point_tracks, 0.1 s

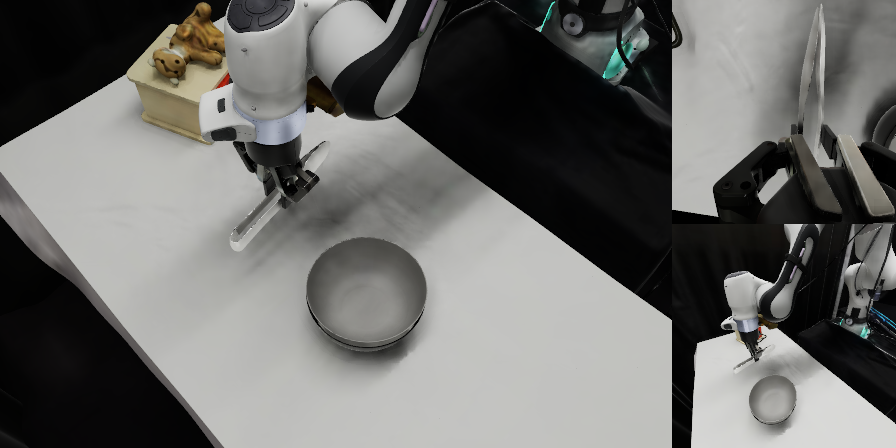R -85 -46 913, 0 51 86, 80 51 -30, 28. Camera 842, 0 -55 -84
0: (272.6, 143.6, 0.810)
1: (267.0, 185.4, 0.921)
2: (292.0, 201.5, 0.906)

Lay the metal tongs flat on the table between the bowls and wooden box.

0: (249.1, 156.3, 0.829)
1: (253.5, 203.5, 0.932)
2: (263.8, 209.8, 0.926)
